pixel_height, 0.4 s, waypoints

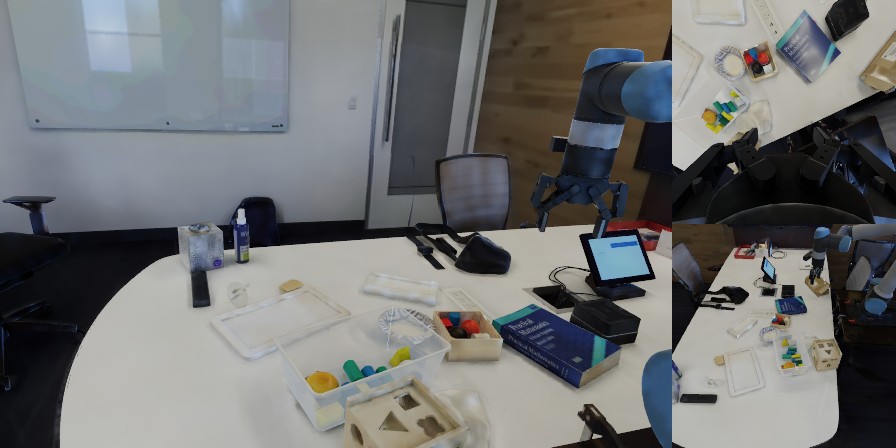R 435 248 720, 0 100 1, 97 0 -22, 85. Camera 650, 2 34 94, 100 -6 0

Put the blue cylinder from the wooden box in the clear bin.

R516273270499466499500
